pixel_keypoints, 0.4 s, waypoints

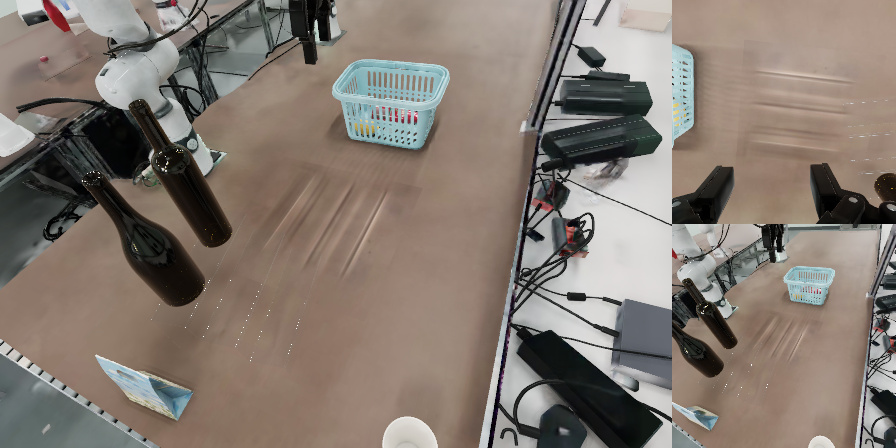R -33 -328 690, 9 61 78, -29 77 -57, 63. Camera 742, -11 -65 -75

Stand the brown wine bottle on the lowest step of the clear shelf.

R367128336406227364384265350
